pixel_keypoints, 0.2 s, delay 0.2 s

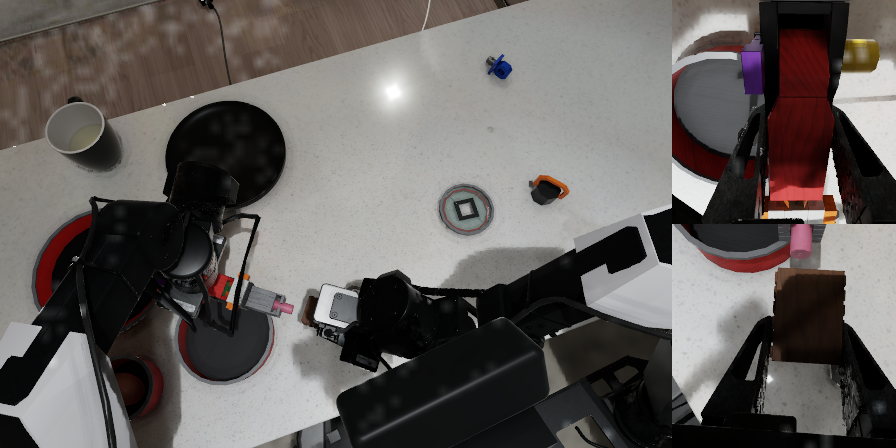R -5 126 615, -68 3 74, 30 -90 31, 36. L -187 78 630, -20 27 94, 29 -90 32, 34. Camera 718, 0 -32 -95

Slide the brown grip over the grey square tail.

R558659492489653506494631488 L356560500367574492362594509
